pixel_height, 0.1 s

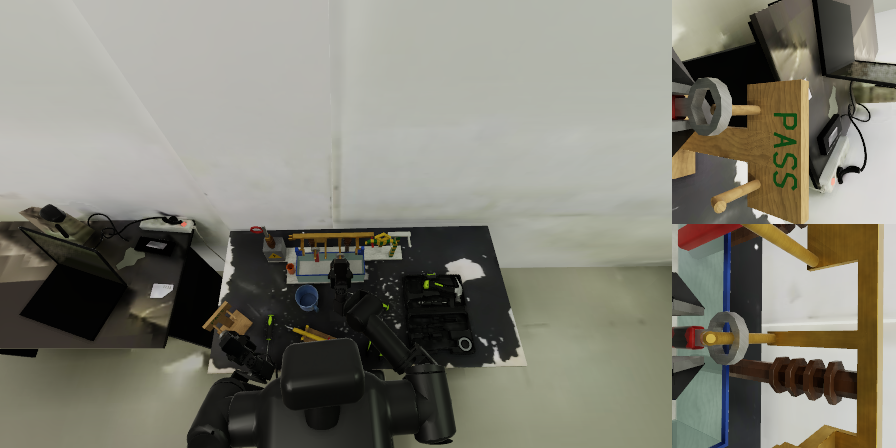R 13 1190 449, -3 50 86, 100 0 3, 31. L -388 1177 160, -71 50 50, 58 0 82, 19. Camera 1300, 0 89 47, 100 0 0

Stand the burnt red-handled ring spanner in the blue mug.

R340260107500500500501 L226336123500500500481
